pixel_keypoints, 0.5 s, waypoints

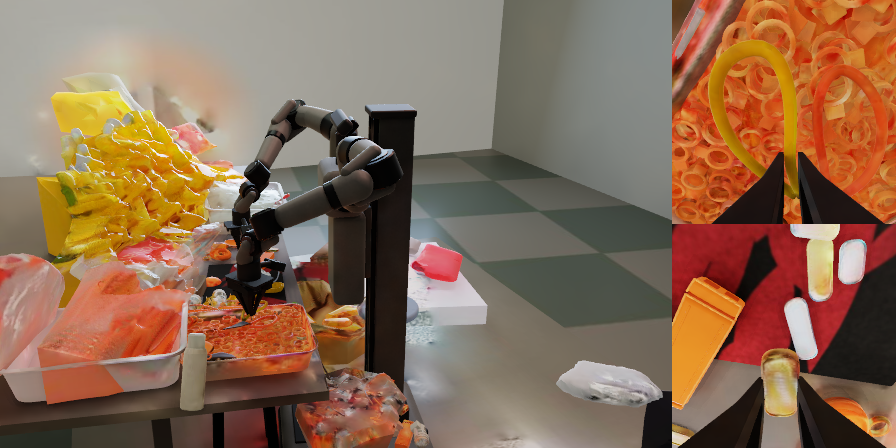R -292 82 2046, -1 94 33, -94 11 -32, 19. L -205 209 1572, 0 94 34, 79 21 -57, 8. Base. Camera 833, 0 -94 -34

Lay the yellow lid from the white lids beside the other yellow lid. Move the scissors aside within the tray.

R409479523415532521405533522 L415564502423636499410629504 B500500501
